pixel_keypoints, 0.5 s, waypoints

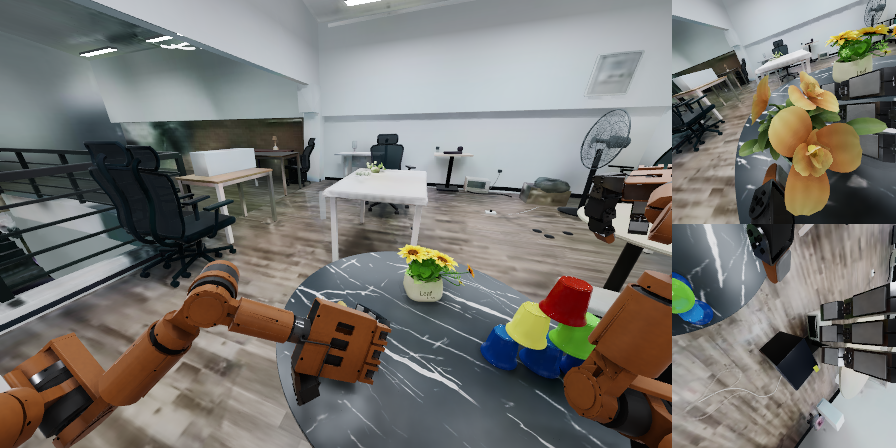R 655 25 518, 0 93 38, -97 -9 24, 74, tips -132 -45 138, -176 -128 131, -154 -158 128, -129 -184 115. L -30 273 542, -51 8 86, 78 -37 50, 76, tips -134 51 135, -169 138 128, -143 166 128, -118 191 115. Base. Camera 515, -1 -92 -38

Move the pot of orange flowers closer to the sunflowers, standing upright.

R814438500812520501763513498t500499499i501500500m501500500r500500500 L517703527502655516474689527t500503498i509492501m509492501r508492501 B500500500
